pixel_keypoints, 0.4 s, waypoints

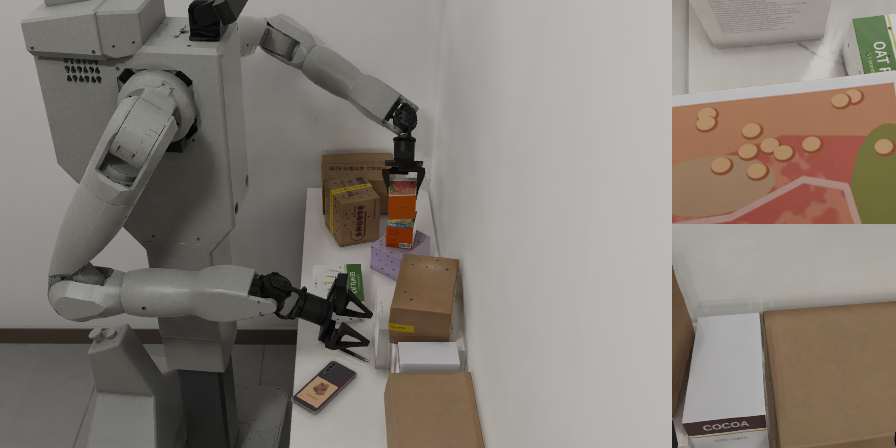R 62 221 1709, 93 35 12, -11 57 -82, 89. L 179 -77 2157, -5 99 -10, -100 -4 7, 69. Camera 1421, 0 -83 -56

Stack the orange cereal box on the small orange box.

R477626500 L569393523552457523581459523
